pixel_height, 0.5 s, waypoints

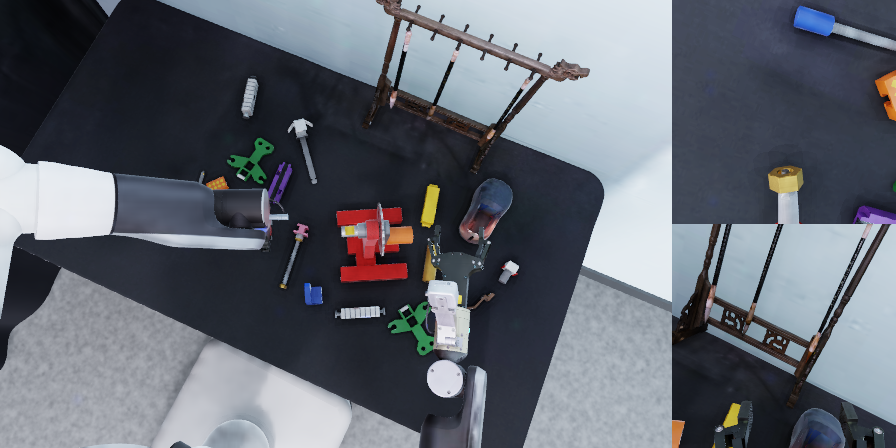R 224 885 197, 15 4 99, 93 -35 -12, 69. L -140 980 229, 1 99 10, -1 -10 99, 24. Camera 1029, 0 97 24, 100 0 0

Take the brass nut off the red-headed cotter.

R456237151502499499500 L265216127471471452476
